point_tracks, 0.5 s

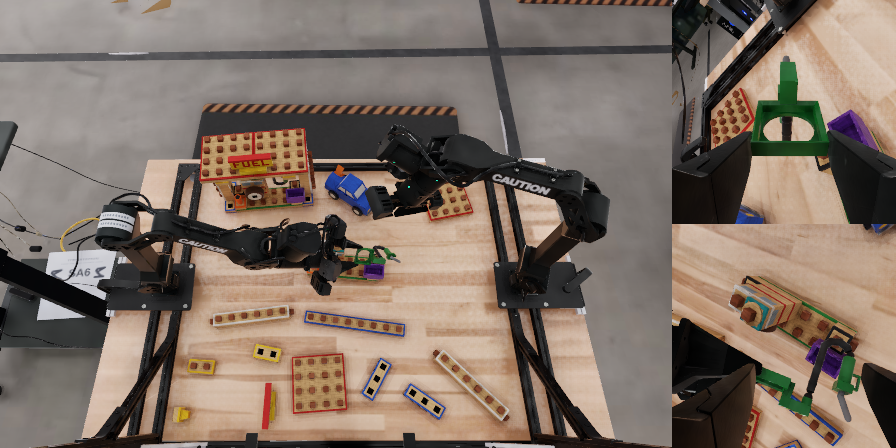R 115 -21 900, -43 44 79, 85 -12 52, 56. L 45 73 938, 88 4 48, -22 92 32, 39. Camera 1050, -1 -42 -91
0: (419.5, 187.1, 0.805)
1: (374.2, 216.4, 0.880)
2: (400.8, 212.9, 0.920)
10: (308.3, 255.0, 0.880)
11: (352.3, 266.4, 0.947)
12: (358.2, 243.8, 0.928)

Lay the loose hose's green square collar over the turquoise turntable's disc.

0: (419.6, 187.0, 0.805)
1: (374.3, 216.3, 0.880)
2: (400.8, 212.8, 0.920)
10: (286.3, 233.5, 0.940)
11: (334.4, 251.0, 0.964)
12: (336.3, 233.0, 0.976)
